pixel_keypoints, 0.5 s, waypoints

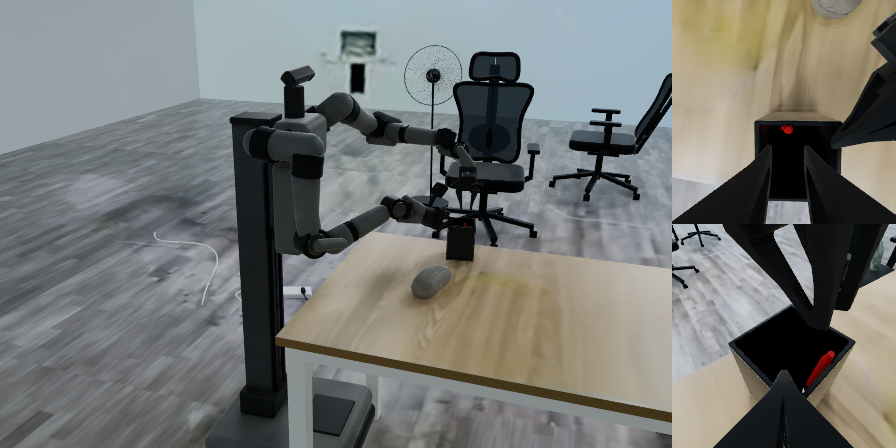R 365 -9 2064, 77 16 62, 57 28 -78, 0. L 416 -47 2050, -6 100 -4, -98 -5 17, 24. Base. Camera 830, 0 -94 -34

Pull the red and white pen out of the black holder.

R587486500610495500615498500 L629454511618508511635510510
